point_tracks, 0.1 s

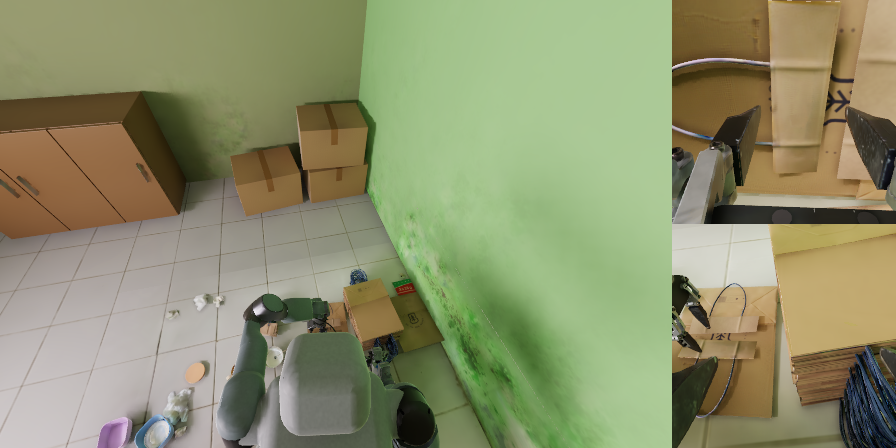R 151 576 1228, -18 -22 96, 98 -11 16, 101. L -61 607 1461, 11 68 72, -11 -71 69, 56. Camera 1545, 3 -66 -75
0: (376.2, 364.3, 1.113)
1: (355.5, 347.9, 1.219)
2: (380.1, 343.2, 1.238)
10: (322.0, 323.1, 1.374)
11: (324.7, 325.1, 1.487)
12: (325.8, 338.6, 1.434)

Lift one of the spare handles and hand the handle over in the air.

10: (319.0, 320.8, 1.351)
11: (321.5, 322.5, 1.466)
12: (322.5, 336.9, 1.411)
